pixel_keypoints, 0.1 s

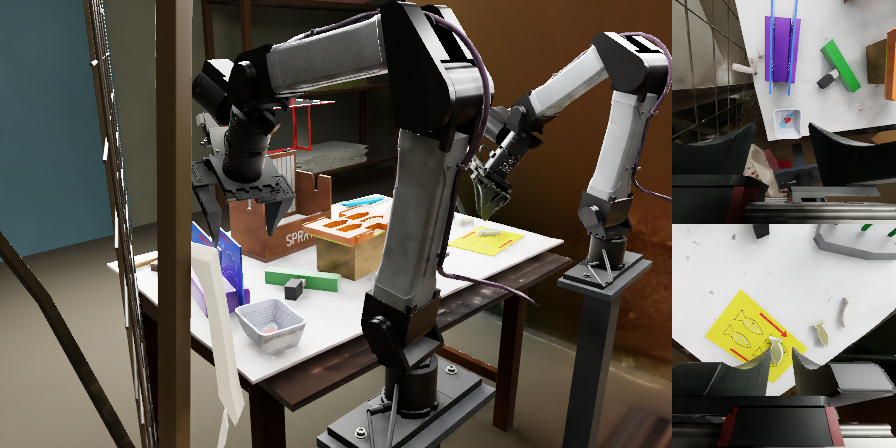R 339 -29 1286, -55 78 30, -4 -39 92, 32. L -141 10 833, -26 69 67, 85 -16 50, 85. Camera 427, -1 -95 -31

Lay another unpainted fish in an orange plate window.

R681430502653500498646487503 L420420500437503499375519502
